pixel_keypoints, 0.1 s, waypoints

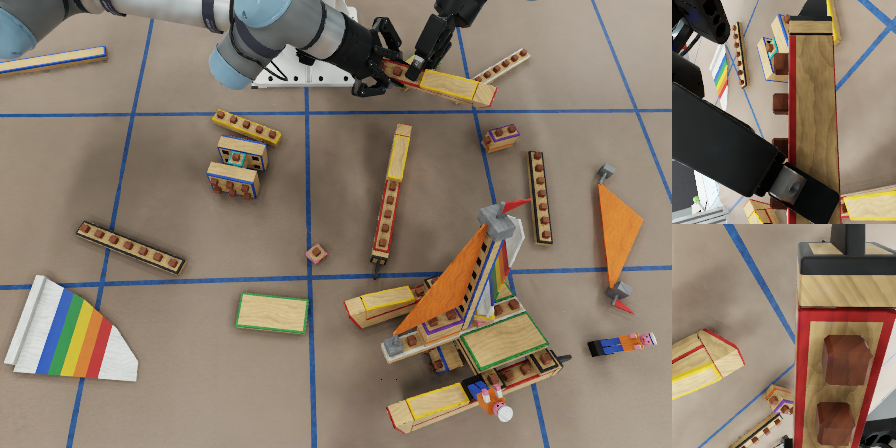R 117 -277 797, 73 11 68, 32 -93 -19, 32. L 142 -268 784, -51 82 26, 33 -9 94, 44. Camera 816, 5 -41 -91

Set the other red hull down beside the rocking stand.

R518240501561285496565269504 L616188500581287511574273489
